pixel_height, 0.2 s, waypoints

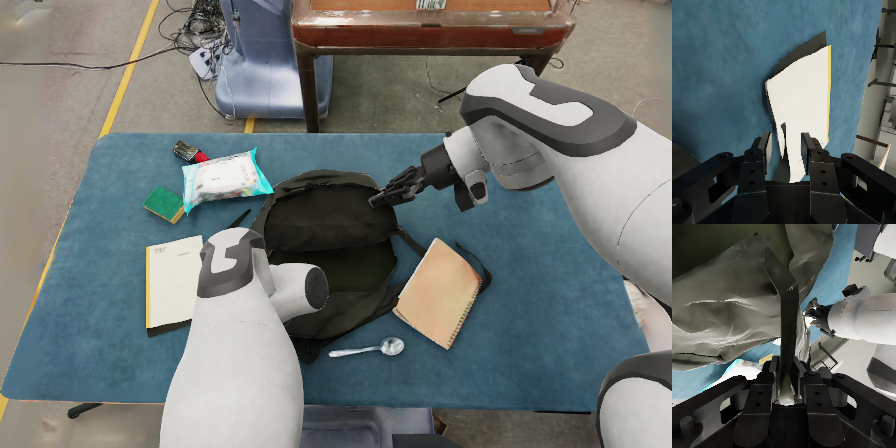R 70 628 331, -81 55 -18, -24 -60 -76, 11. L -291 795 193, -75 64 15, -65 -76 2, 28. Camera 855, -2 91 40, 100 2 0

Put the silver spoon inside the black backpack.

R379198226500500500489 L215289059500500500500
